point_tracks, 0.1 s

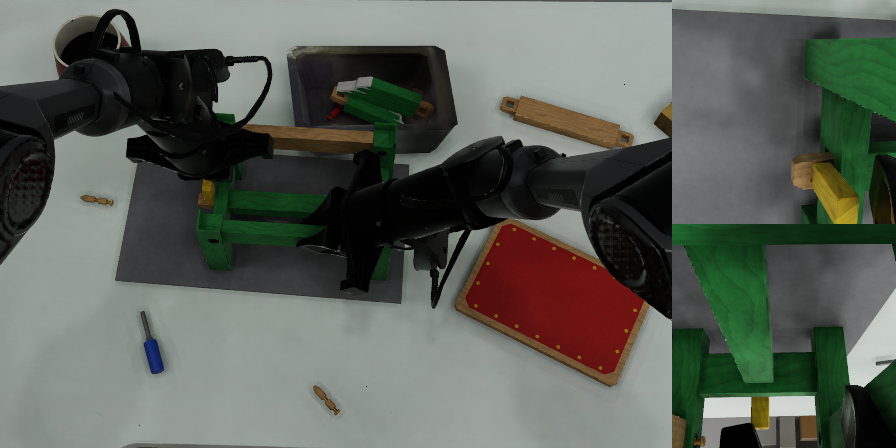R -23 13 942, -69 22 69, -10 92 -39, 14. L -120 -58 971, 19 24 95, 98 -1 -20, 3. Camera 955, 0 -40 -92
0: (399.3, 209.6, 0.858)
1: (315.0, 221.6, 0.948)
2: (311.4, 252.5, 0.935)
10: (181.9, 130.0, 0.856)
11: (232.3, 168.6, 0.968)
12: (211.8, 169.2, 0.973)

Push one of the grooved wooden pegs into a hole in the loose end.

0: (399.5, 214.5, 0.860)
1: (315.1, 233.8, 0.947)
2: (313.0, 251.8, 0.939)
10: (180.1, 125.9, 0.857)
11: (230.7, 164.6, 0.969)
12: (210.3, 165.2, 0.974)
